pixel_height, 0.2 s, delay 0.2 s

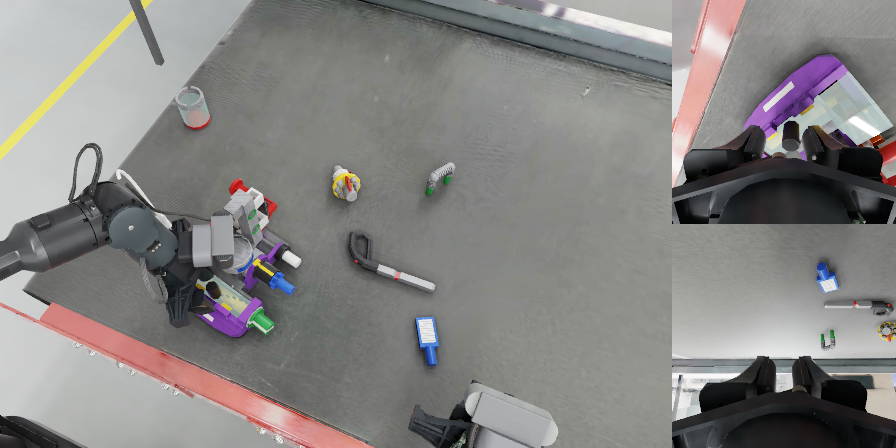R 179 585 96, 31 58 75, -92 0 38, 14. L -201 685 274, 23 97 -3, -16 7 98, 35. Camera 760, 0 87 49, 100 0 0

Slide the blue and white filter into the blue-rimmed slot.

R489401175500500500501 L199283092505500499501
